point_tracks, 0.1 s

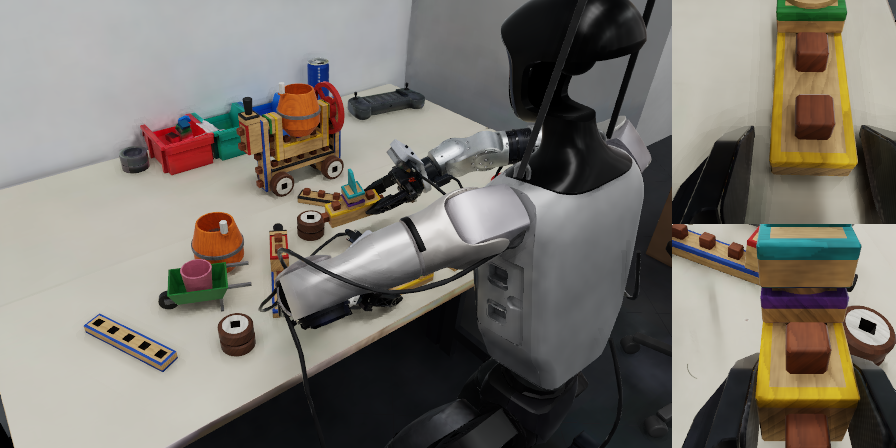R 56 -37 993, -88 47 -3, -38 -67 63, 31. L 86 109 931, 73 13 67, 55 47 -69, 45. Camera 625, 0 -82 -57
0: (427.4, 171.3, 0.997)
1: (374.1, 212.8, 0.977)
2: (362.0, 193.9, 1.009)
10: (334.8, 285.3, 0.850)
11: (400.1, 300.9, 0.908)
12: (376.1, 279.0, 0.953)

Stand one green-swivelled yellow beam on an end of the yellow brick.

0: (427.4, 171.2, 0.997)
1: (370.3, 206.8, 0.987)
2: (365.6, 199.4, 1.000)
10: (335.0, 285.6, 0.851)
11: (399.5, 301.3, 0.910)
12: (377.1, 280.7, 0.953)
